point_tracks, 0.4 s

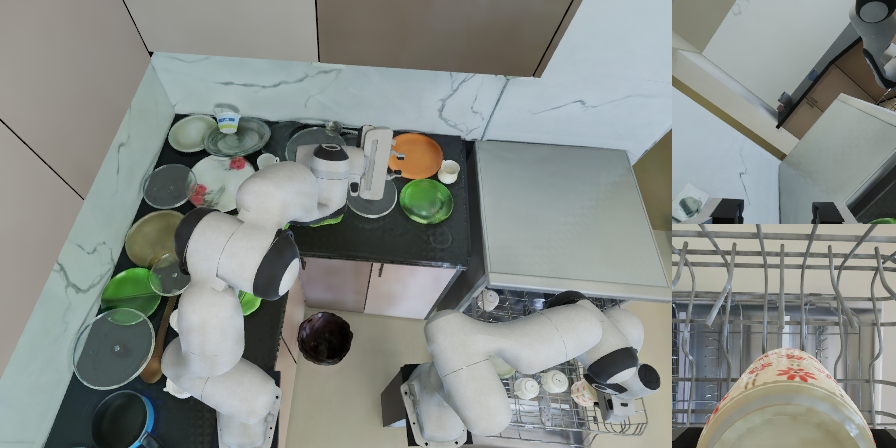R 881 567 1384, 1 49 87, -9 87 -49, 74. L 173 -163 1124, 98 2 20, -10 90 43, 33. Camera 1250, -1 -48 -88
0: (615.4, 385.4, 1.279)
1: (591.5, 376.0, 1.407)
2: (597.7, 405.5, 1.361)
10: (356.6, 162.9, 1.100)
11: (397.1, 174.0, 1.135)
12: (400.3, 155.7, 1.112)

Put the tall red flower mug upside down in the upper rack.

0: (614.6, 387.2, 1.288)
1: (592.3, 383.4, 1.406)
2: (595.3, 400.0, 1.381)
10: (356.6, 162.9, 1.100)
11: (397.1, 174.1, 1.135)
12: (400.3, 155.5, 1.112)
